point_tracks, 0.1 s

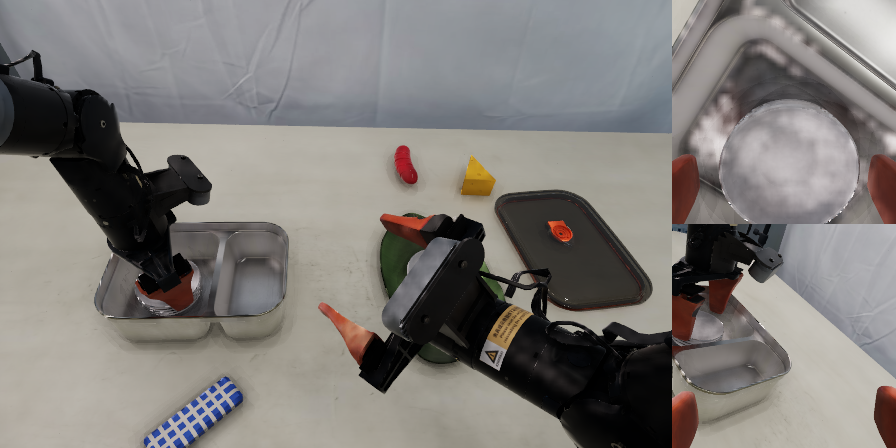R 26 42 426, -71 -34 62, 58 -78 24, 96. L -209 59 555, 9 66 74, 60 56 -57, 93. Camera 485, 2 -71 -70
0: (479.4, 330.0, 0.352)
1: (327.9, 319.5, 0.412)
2: (397.8, 220.3, 0.440)
10: (121.9, 204.2, 0.466)
11: (184.4, 302.9, 0.523)
12: (148.5, 245.5, 0.588)

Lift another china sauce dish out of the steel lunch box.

0: (479.3, 330.0, 0.352)
1: (327.8, 319.4, 0.412)
2: (397.8, 220.2, 0.440)
10: (122.7, 209.3, 0.466)
11: (184.1, 307.6, 0.522)
12: (148.7, 249.5, 0.587)
